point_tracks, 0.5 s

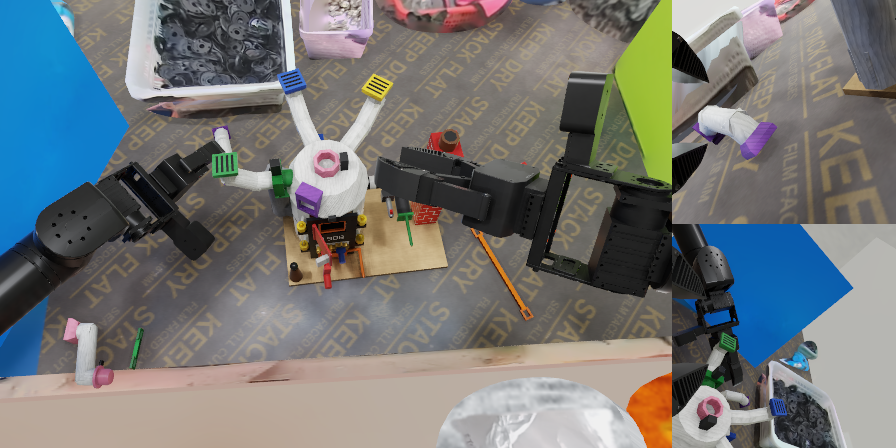R 62 -64 544, -82 -31 49, 57 -27 78, 53. L -232 -122 931, 34 -44 83, -68 49 55, 50. Camera 873, 0 -42 -91
0: (503.0, 196.3, 0.486)
1: (376.9, 171.3, 0.516)
2: (409.4, 158.8, 0.573)
10: (169.7, 182.3, 0.832)
11: (199.7, 168.5, 0.951)
12: (220.5, 147.0, 0.912)

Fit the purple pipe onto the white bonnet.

0: (503.1, 196.7, 0.486)
1: (376.9, 171.5, 0.516)
2: (409.9, 158.9, 0.573)
10: (170.7, 185.0, 0.840)
11: (200.0, 170.5, 0.958)
12: (221.1, 149.4, 0.919)
